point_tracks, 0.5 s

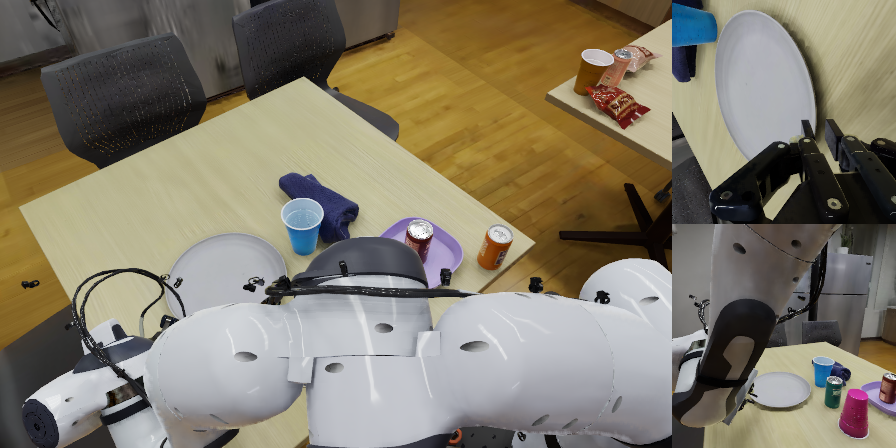R -283 218 925, 25 -9 96, -21 97 15, 19. Camera 907, 0 -64 -77
0: (149.8, 360.0, 0.810)
1: (190.4, 327.9, 0.923)
2: (187.0, 346.5, 0.928)

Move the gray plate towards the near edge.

0: (160.9, 351.7, 0.847)
1: (197.8, 321.5, 0.960)
2: (194.5, 339.7, 0.966)
